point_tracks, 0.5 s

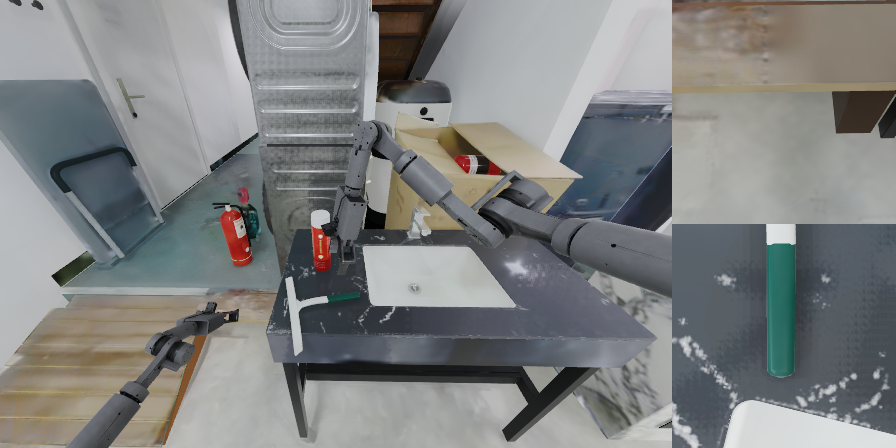R 1 101 605, -17 86 48, -24 -51 82, 79. L -415 332 863, 3 15 99, 100 1 -3, 81. Base. Camera 560, 0 -85 -53
0: (345.2, 223.1, 0.547)
1: (341.3, 275.0, 0.565)
2: (332.3, 250.7, 0.646)
10: (207.3, 320.4, 0.744)
11: (239.2, 312.1, 0.861)
12: (213.0, 311.5, 0.864)
base: (0.000, 0.000, 0.000)

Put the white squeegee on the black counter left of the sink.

done
